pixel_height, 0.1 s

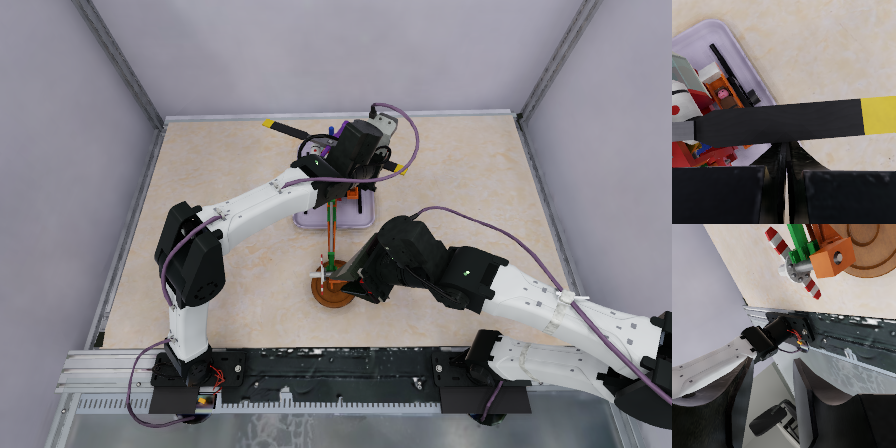R -4 654 247, -66 66 34, 53 74 -41, 34. L 68 672 515, 45 56 70, 84 0 -54, 0. Camera 855, -2 87 49, 100 2 0

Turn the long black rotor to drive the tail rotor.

R343279201500500500499 L383162183499499500500
